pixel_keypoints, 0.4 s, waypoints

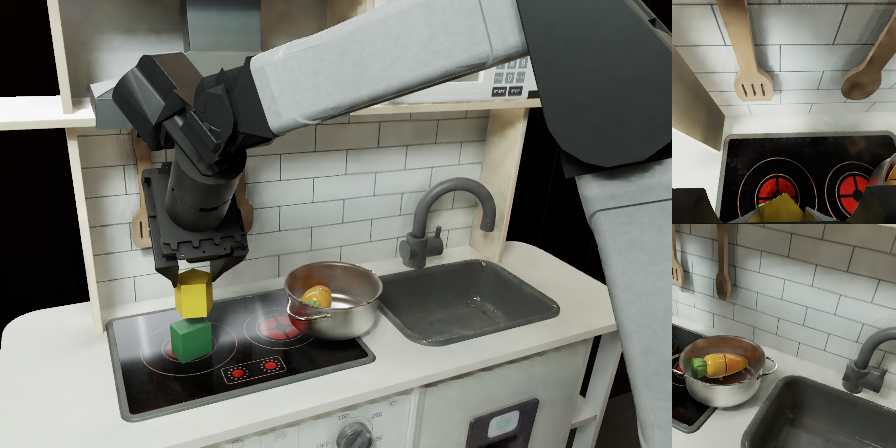R -152 56 609, -33 38 86, 91 -11 40, 36. Camera 394, 5 -92 -38

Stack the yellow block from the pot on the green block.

R372521500346582512365578489
